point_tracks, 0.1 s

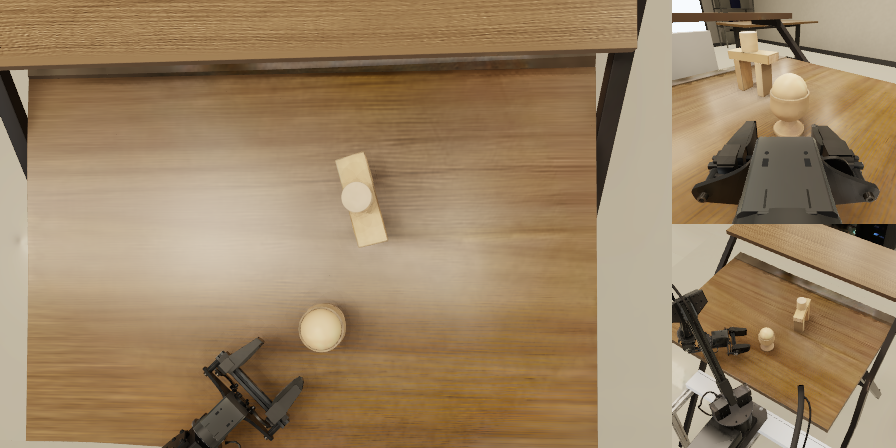R -65 148 751, 71 -70 7, 70 71 -7, 48. Camera 786, -8 -1 -100
0: (190.5, 449.2, 0.742)
1: (251.5, 342.7, 0.753)
2: (297.0, 390.1, 0.748)

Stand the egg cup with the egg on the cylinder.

0: (197.9, 446.4, 0.758)
1: (257.0, 341.9, 0.768)
2: (302.2, 388.8, 0.763)
